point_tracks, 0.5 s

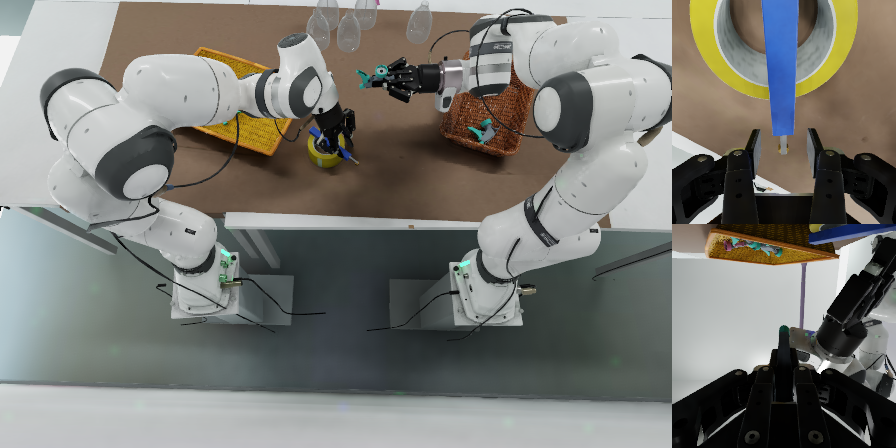R 109 -383 1040, -100 6 -3, 6 94 -33, 14. L 25 -212 1095, 35 53 78, 65 -73 20, 41. Camera 1054, 0 -33 -94
0: (421.0, 79.0, 1.044)
1: (376.0, 75.8, 1.046)
2: (377.2, 86.4, 1.035)
10: (329.6, 117.4, 1.002)
11: (351.9, 141.5, 1.101)
12: (337.9, 156.3, 1.089)

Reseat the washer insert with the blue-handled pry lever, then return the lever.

0: (420.6, 78.1, 1.044)
1: (375.8, 77.3, 1.044)
2: (376.6, 83.5, 1.037)
10: (329.6, 118.0, 1.010)
11: (351.7, 142.5, 1.108)
12: (337.9, 157.2, 1.095)
